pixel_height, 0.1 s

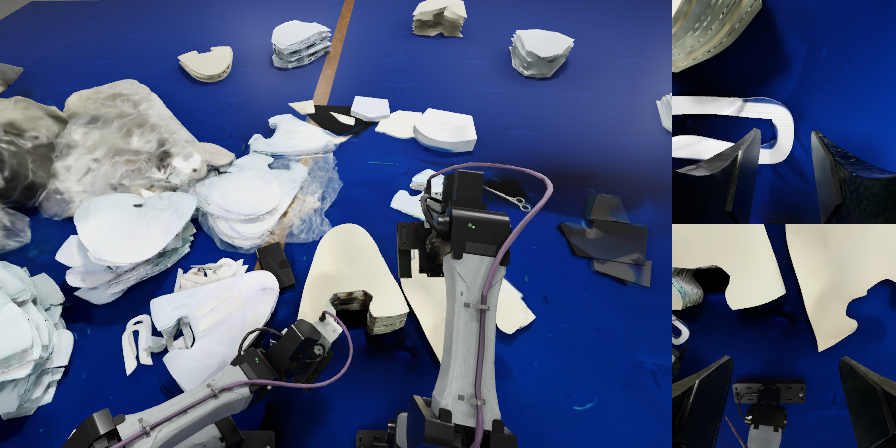R 177 560 322, 1 89 45, 100 0 0, 87. L -72 828 218, 39 83 40, 71 0 -70, 41. Camera 873, -1 78 62, 100 1 0

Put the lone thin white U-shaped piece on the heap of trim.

R428271313 L309368029494503505501
